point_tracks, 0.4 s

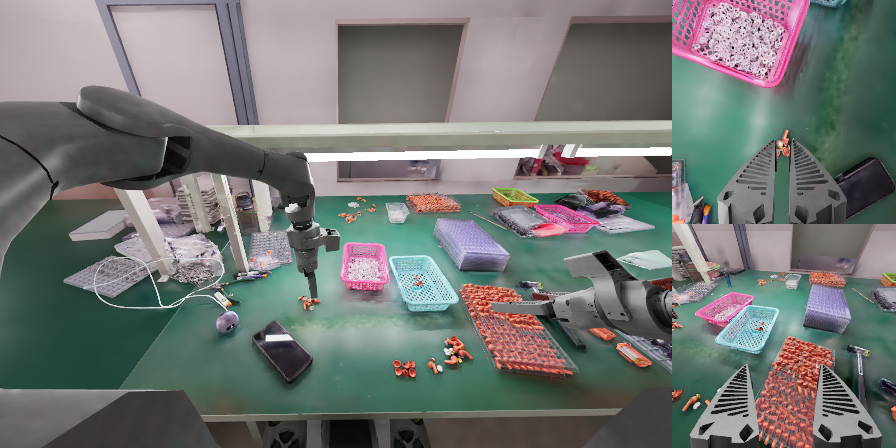R 448 192 564, -18 27 95, 97 -13 22, 118. L -72 211 718, 6 87 49, 26 46 -85, 24. Base. Camera 570, -1 -88 -47
0: (573.5, 304.4, 0.451)
1: (494.3, 307.3, 0.549)
2: (538.6, 295.8, 0.580)
10: (308.5, 260.7, 0.659)
11: (314.3, 296.0, 0.699)
12: (311.9, 286.2, 0.736)
base: (0.000, 0.000, 0.000)

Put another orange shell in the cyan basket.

0: (573.4, 304.4, 0.451)
1: (494.3, 307.4, 0.549)
2: (538.5, 295.9, 0.580)
10: (308.4, 261.2, 0.659)
11: (314.3, 296.9, 0.697)
12: (311.7, 286.5, 0.736)
